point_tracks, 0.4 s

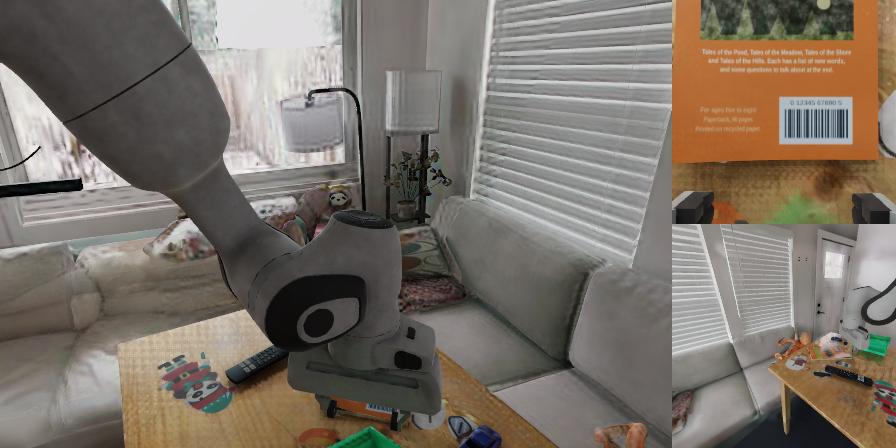R 36 258 574, 2 93 36, 96 8 -25, 77. Camera 474, -2 -93 -36
0: (363.2, 340.7, 0.531)
1: (328.4, 408.0, 0.586)
2: (398.8, 421.7, 0.562)

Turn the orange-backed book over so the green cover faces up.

0: (365.8, 350.8, 0.535)
1: (330.7, 416.7, 0.591)
2: (401.4, 430.9, 0.566)
